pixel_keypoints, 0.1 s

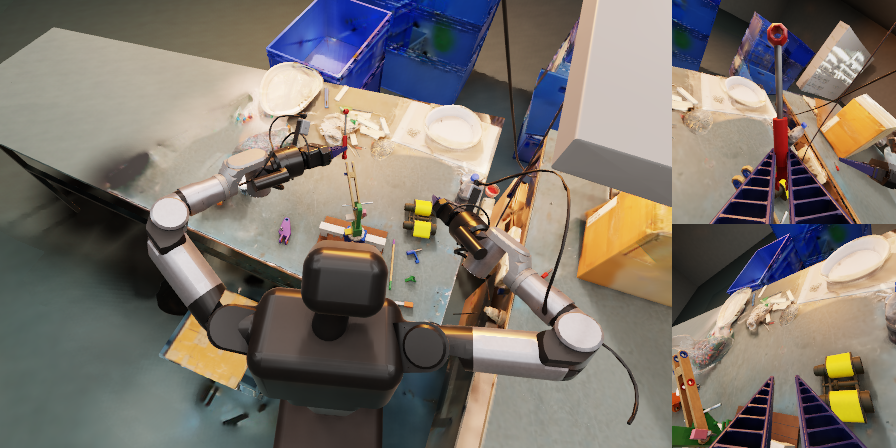R 314 -81 1122, -20 -58 79, 87 27 42, 22. L 22 -231 1091, 83 -37 41, 52 28 -81, 13. Camera 1221, 1 -49 -87

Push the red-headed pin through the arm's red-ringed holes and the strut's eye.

R624499503600463504614471506 L473404500509387505506385495
